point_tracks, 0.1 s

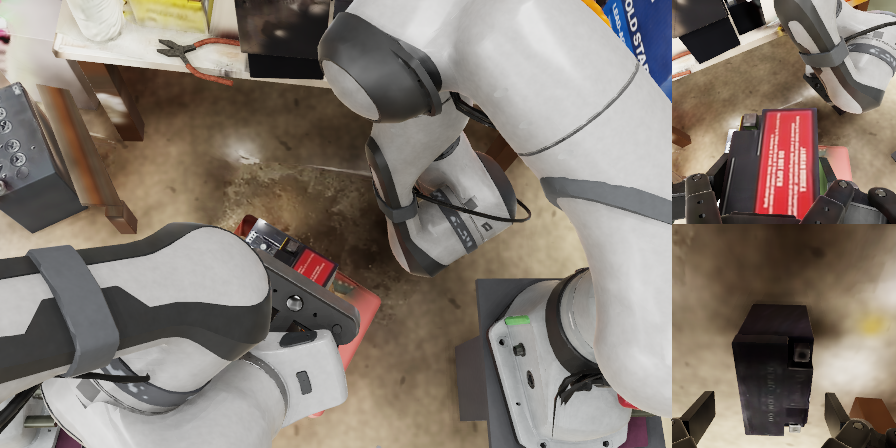R 225 -16 1198, 27 28 92, -8 -95 31, 88. L -51 70 744, 16 -34 93, 84 54 5, 72. Camera 1216, 7 -29 -95
0: (452.7, 194.3, 1.087)
1: (463.5, 243.6, 1.181)
2: (455.6, 187.6, 1.214)
10: (263.7, 339.8, 0.632)
11: (325.7, 307.9, 0.746)
12: (256.5, 264.5, 0.741)

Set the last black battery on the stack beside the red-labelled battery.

0: (452.9, 197.5, 1.109)
1: (463.9, 245.3, 1.204)
2: (456.8, 189.9, 1.236)
10: (268.4, 342.2, 0.640)
11: (314.6, 301.8, 0.753)
12: (275.8, 277.4, 0.751)
